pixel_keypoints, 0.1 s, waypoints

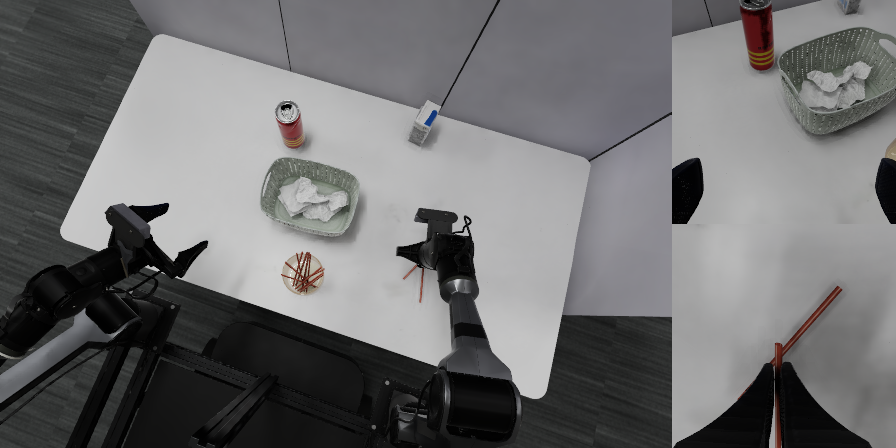R 199 70 886, 2 11 99, 99 11 -3, 2. L -285 6 736, 53 -43 73, 75 65 -16, 99. Camera 945, 0 -22 -98

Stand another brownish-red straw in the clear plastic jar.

R581549437566535446573535446 L288552501370537500325472501
